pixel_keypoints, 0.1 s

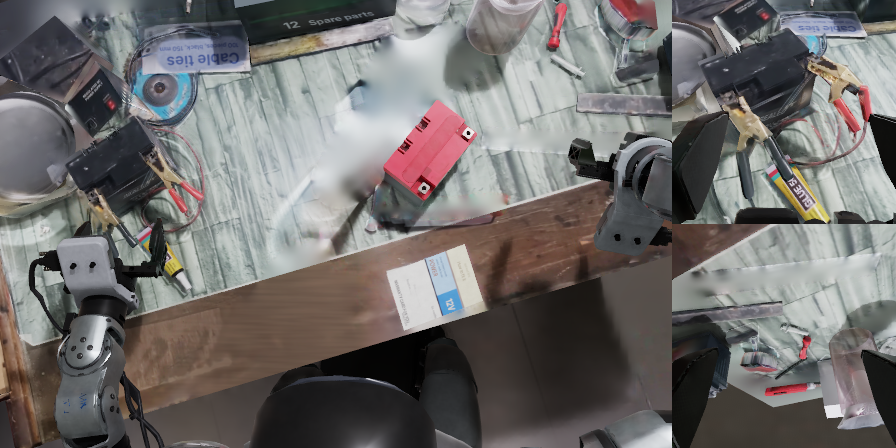R 310 -77 692, 8 -25 97, -98 -21 3, 81. L -258 5 750, -1 -81 59, 100 -3 -3, 82. Camera 864, -5 -13 -99

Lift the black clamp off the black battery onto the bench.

R820425500822413500729383500 L276645508326502503248525509
